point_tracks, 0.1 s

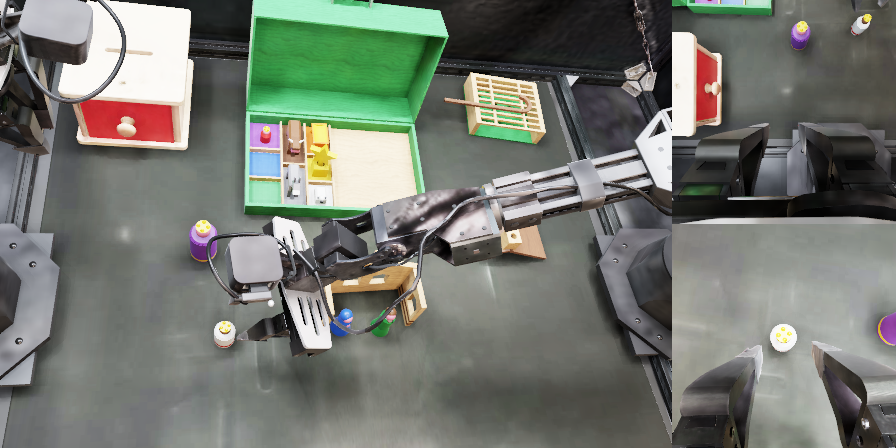R -109 109 659, -74 46 49, -27 -87 42, 38. L -288 -89 560, 18 44 88, 10 88 -46, 25. Camera 700, 19 -47 -86
0: (316.7, 275.1, 0.601)
1: (246.4, 342.3, 0.647)
2: (236.5, 294.9, 0.672)
10: (-52.7, 46.3, 0.454)
11: (39.9, 152.1, 0.550)
12: (46.3, 115.1, 0.570)

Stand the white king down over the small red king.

0: (306.5, 283.3, 0.615)
1: (239.7, 348.7, 0.663)
2: (230.4, 302.2, 0.688)
10: (-52.9, 46.5, 0.454)
11: (40.0, 151.7, 0.550)
12: (46.2, 115.5, 0.570)
